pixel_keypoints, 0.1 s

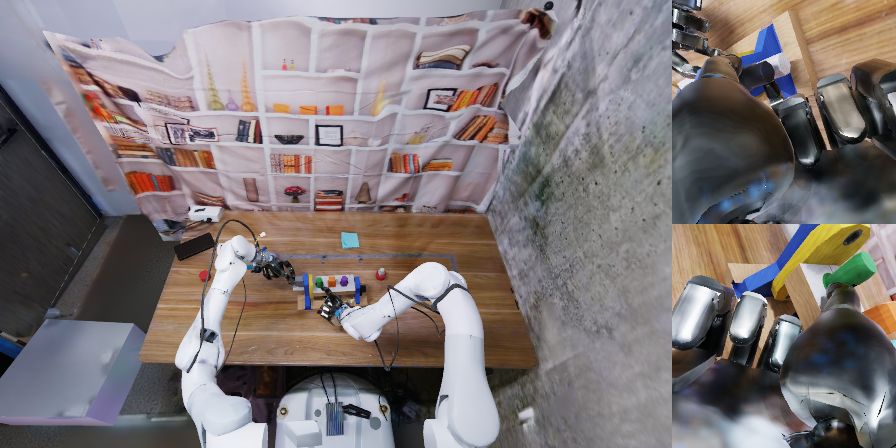R -51 264 1309, -45 -63 63, 0 -70 -71, 36, tips 41 -143 240, 43 -189 238, 36 -146 143, 59 -145 137, 72 -151 119. L -164 220 1283, 55 83 7, -7 -4 100, 28, tips -44 154 224, -43 193 222, -21 159 126, 2 160 127, 18 171 111. Camera 1289, 2 -62 -78

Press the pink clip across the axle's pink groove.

R504647488490615492490601485t500500500i500501500m500500500 L437541499455578503454583494t500501500
